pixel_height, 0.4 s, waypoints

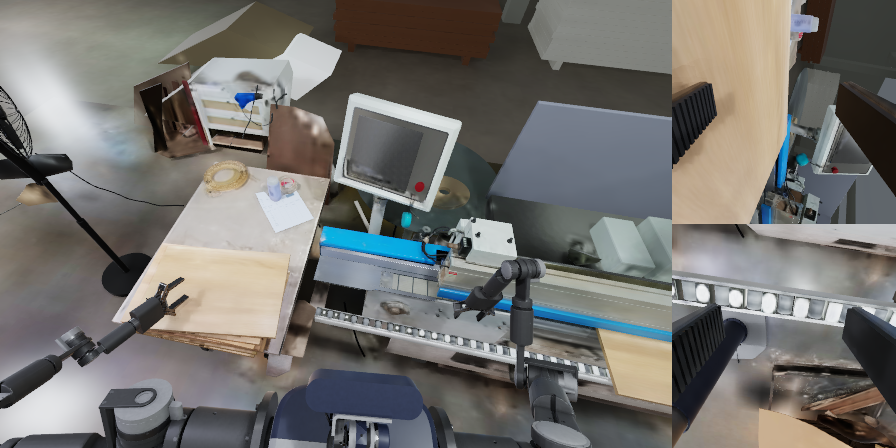R 503 1123 481, -3 100 0, 100 3 -9, 74. L -524 1075 564, 44 32 84, 3 -94 35, 74. Camera 1288, 2 78 63, 100 -2 0

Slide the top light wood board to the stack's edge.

R466318165500500500500 L184286210501504514500
